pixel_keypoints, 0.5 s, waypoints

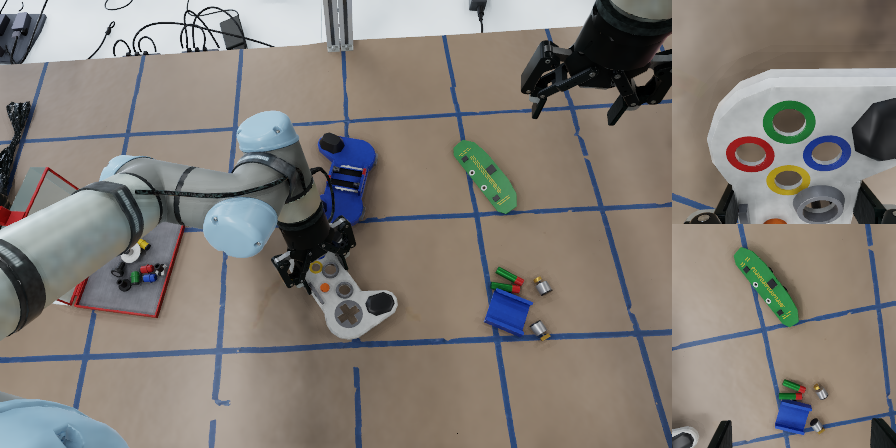R 296 -135 581, 6 44 90, 98 13 -13, 88. L -18 95 815, 24 69 68, 83 -51 23, 74. Camera 823, -6 -41 -91

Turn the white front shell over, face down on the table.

R780228500 L455523474502564468476588502
